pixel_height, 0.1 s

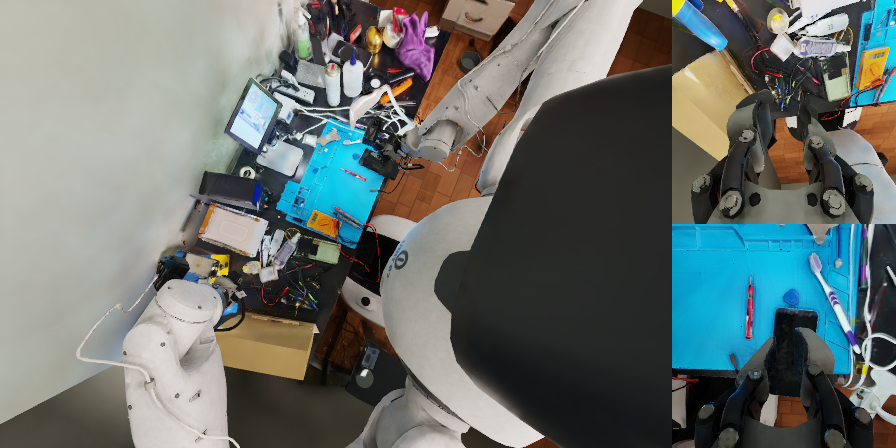R 135 778 339, -55 81 21, 36 0 93, 17. L -248 579 -85, -10 99 7, 54 -1 84, 22. Camera 895, 0 99 11, 100 0 0

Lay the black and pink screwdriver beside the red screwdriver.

R375152117500500500501 L246279297498480498501
